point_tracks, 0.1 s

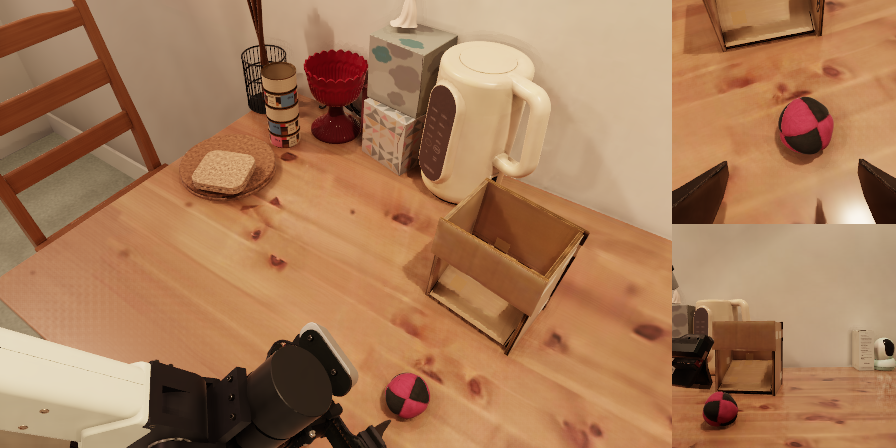R 27 198 553, 64 11 76, 57 60 -56, 79. Camera 622, 0 -70 -72
0: (284.2, 416.8, 0.462)
1: (335.2, 363.2, 0.581)
2: (386.7, 432.6, 0.525)

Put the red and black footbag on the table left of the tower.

0: (303.3, 423.7, 0.462)
1: (348.4, 372.6, 0.583)
2: (400.8, 442.3, 0.527)
